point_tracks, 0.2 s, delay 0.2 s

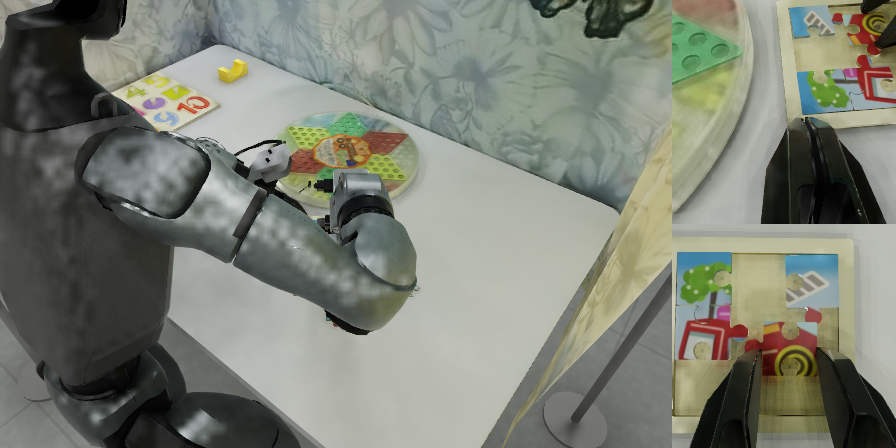R 21 30 780, 0 24 97, 100 2 0, 28. L -56 -13 827, 82 47 33, -12 69 -71, 0. Camera 579, 0 -72 -70
0: (352.8, 225.2, 0.663)
1: (334.3, 243.5, 0.780)
2: (365.8, 244.1, 0.780)
10: (234.8, 178.2, 0.787)
11: (300.0, 220.0, 0.819)
12: (302.1, 211.5, 0.834)

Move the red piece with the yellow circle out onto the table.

0: (362.1, 241.9, 0.623)
1: (344.0, 256.7, 0.740)
2: (373.8, 257.4, 0.739)
10: (233.2, 180.5, 0.790)
11: (297.3, 223.0, 0.824)
12: (299.3, 214.5, 0.838)
